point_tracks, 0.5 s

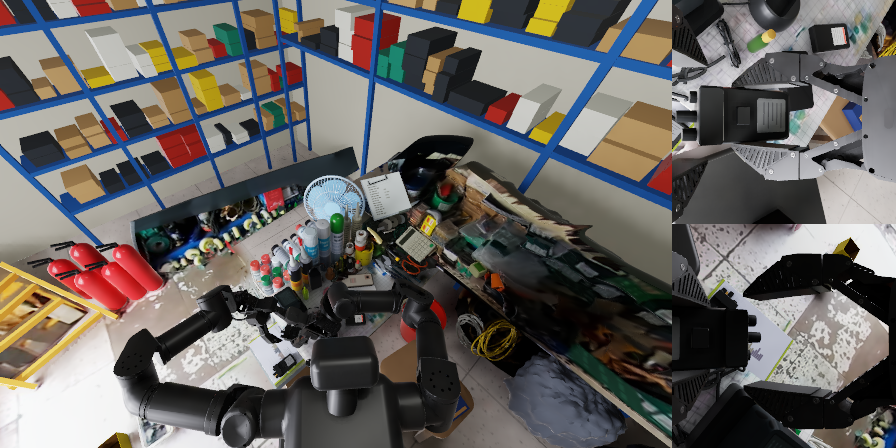R -160 445 1112, -51 49 71, 20 -74 65, 56. L -212 429 1113, 53 63 57, -19 74 -65, 80. Camera 1255, 0 -66 -75
0: (309.3, 327.6, 1.027)
1: (293.5, 343.8, 1.087)
2: (298.9, 325.1, 1.136)
10: (263.3, 317.1, 1.045)
11: (279.6, 342.8, 1.080)
12: (287.3, 318.2, 1.145)

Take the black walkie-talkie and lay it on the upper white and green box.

0: (309.2, 327.6, 1.027)
1: (295.0, 338.6, 1.101)
2: (297.5, 330.0, 1.123)
10: (265.6, 319.1, 1.052)
11: (284.3, 336.5, 1.107)
12: (287.1, 327.8, 1.130)
